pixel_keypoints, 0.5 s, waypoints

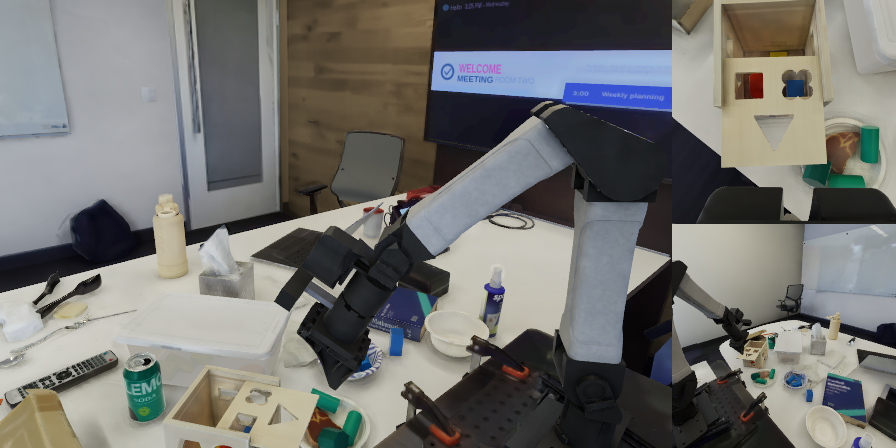R 0 240 655, -48 76 43, 27 -33 90, 0. Camera 650, 4 -94 -34

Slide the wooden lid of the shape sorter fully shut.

R543681507503769500506755501
